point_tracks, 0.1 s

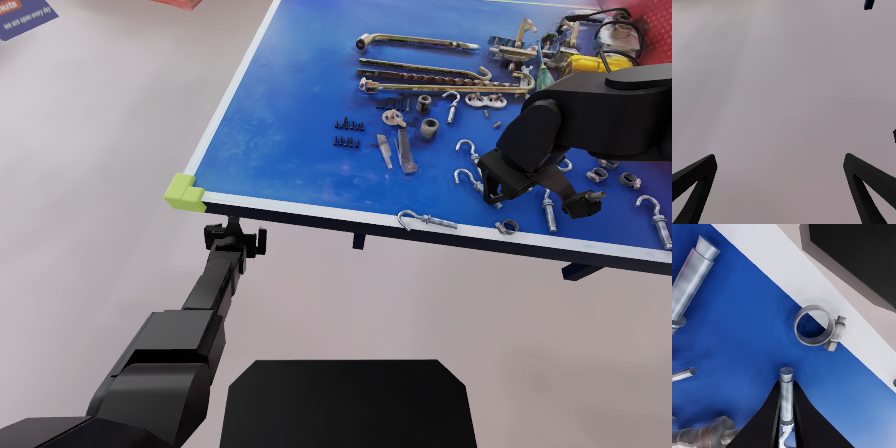R 252 -44 480, 0 50 86, -84 47 -27, 9. L -255 13 797, -11 -44 89, 98 7 16, 99. Base. Camera 407, 0 -50 -87
0: (536.1, 140.9, 0.376)
1: (498.8, 192.5, 0.484)
2: (486.4, 200.4, 0.476)
10: (231.4, 252.6, 0.690)
11: (263.4, 230.4, 0.806)
12: (217.3, 227.2, 0.788)
base: (0.000, 0.000, 0.000)

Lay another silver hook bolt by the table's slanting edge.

0: (537.4, 139.4, 0.374)
1: (497.9, 192.2, 0.481)
2: (489.3, 197.8, 0.475)
10: (231.4, 252.5, 0.690)
11: (263.4, 230.4, 0.806)
12: (217.3, 227.2, 0.788)
